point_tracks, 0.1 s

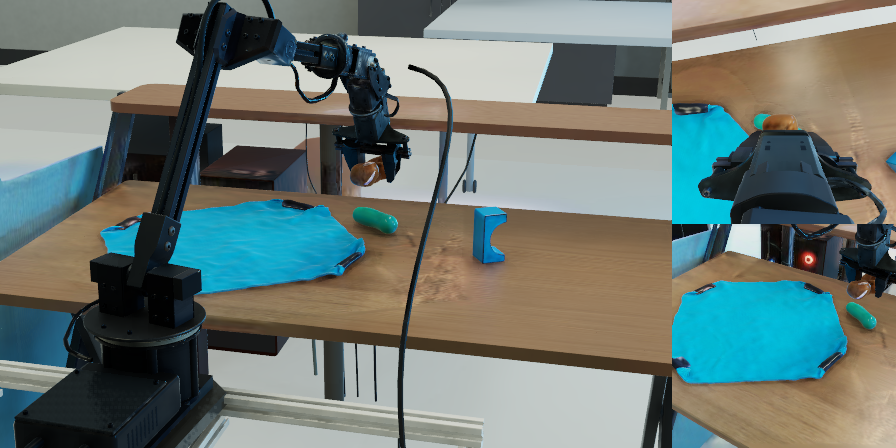R 50 -71 1337, 16 74 65, 91 14 -39, 36. Camera 453, 0 -95 -32
0: (361.5, 90.5, 1.259)
1: (355.1, 165.4, 1.348)
2: (396.0, 170.8, 1.326)

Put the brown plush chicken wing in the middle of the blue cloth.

0: (337.8, 89.6, 1.254)
1: (341.0, 165.3, 1.340)
2: (366.1, 168.5, 1.326)
